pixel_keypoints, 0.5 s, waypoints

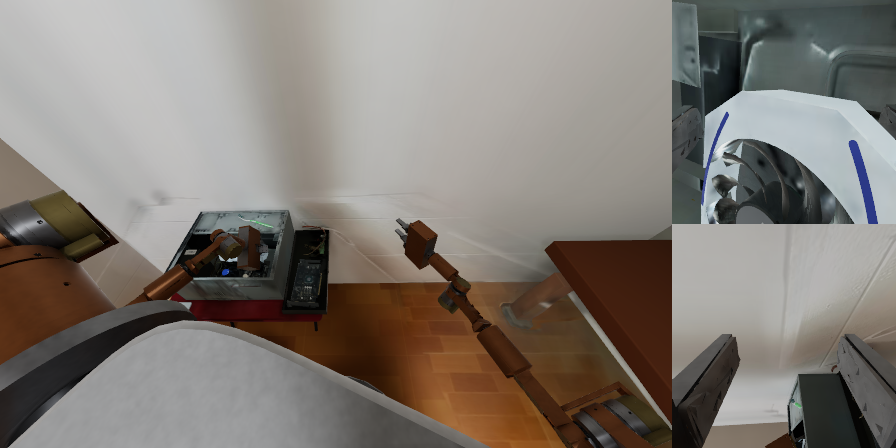R 235 10 840, -45 -58 68, 12 71 69, 44. L -309 128 963, 20 32 93, 10 93 -34, 78. Base. Head 23 49. Camera 919, -4 -67 -75

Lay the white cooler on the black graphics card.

R585535500563497505562512495 L411512413425534436420515419 E500500
